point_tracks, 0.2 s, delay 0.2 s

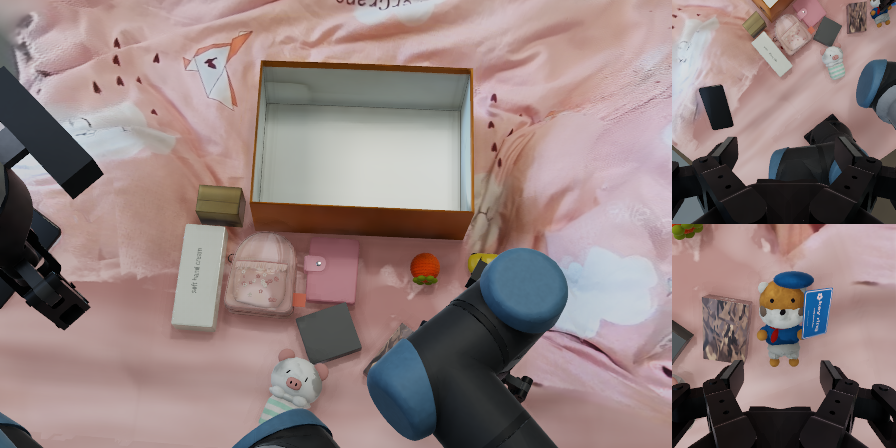R 142 190 966, -9 47 88, 87 47 -16, 67. L -236 32 634, 0 33 94, 70 67 -23, 85. Camera 1071, 0 -33 -94
0: (479.8, 350.0, 0.861)
1: (422.9, 365.0, 0.973)
2: (488.1, 401.3, 0.959)
10: (-30.1, 212.4, 0.520)
11: (76.9, 311.6, 0.622)
12: (-5.7, 219.5, 0.646)

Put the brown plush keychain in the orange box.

0: (470.5, 364.3, 0.900)
1: (416.9, 376.8, 1.013)
2: (479.1, 412.4, 0.999)
10: (-30.1, 212.0, 0.520)
11: (76.8, 311.3, 0.622)
12: (-5.7, 219.3, 0.646)
